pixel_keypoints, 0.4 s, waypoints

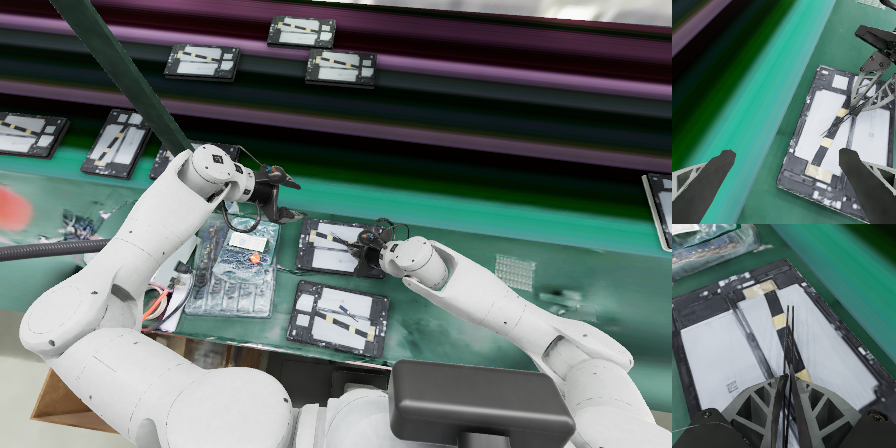R 38 61 907, -55 -8 83, 59 -74 31, 8. L -90 -60 839, 65 14 75, 24 89 -38, 82. Camera 900, 0 -39 -92

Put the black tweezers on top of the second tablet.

R543546508512540509516532506 L426449500
